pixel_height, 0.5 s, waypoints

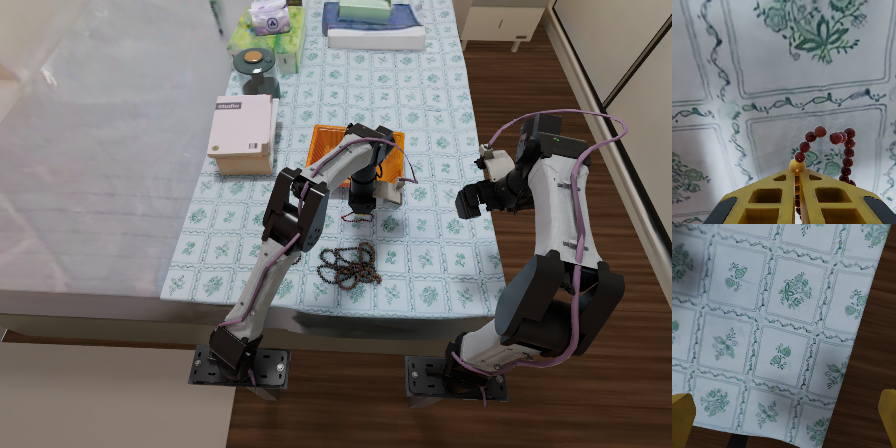R 319 646 437, -7 96 28, 98 1 20, 94. L 68 806 536, 5 100 -7, -10 -6 -99, 2. Camera 843, 0 85 52, 100 0 0

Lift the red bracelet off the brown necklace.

R487207198500500500501 L361217013495500502498
